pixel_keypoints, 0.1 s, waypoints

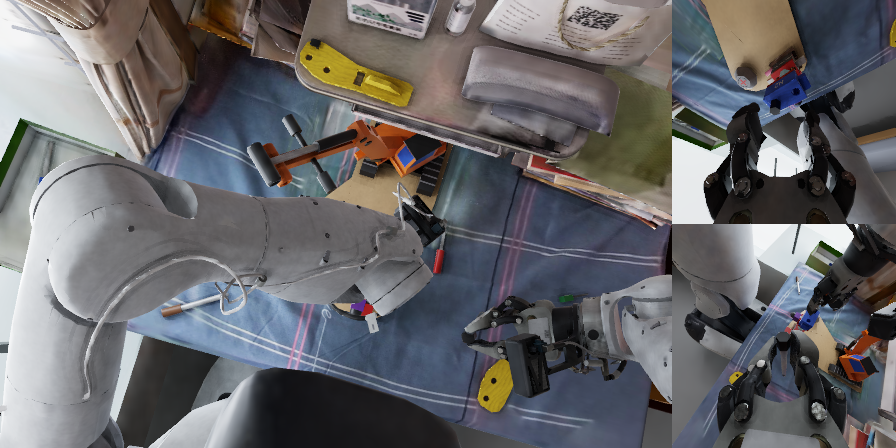R 189 154 859, -87 16 47, -19 -98 -3, 18. L 46 82 948, -1 15 99, 63 77 -11, 55. Camera 1192, 0 -16 -99

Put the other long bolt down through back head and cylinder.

R708636482615651466614629467 L536574500555601502508566498
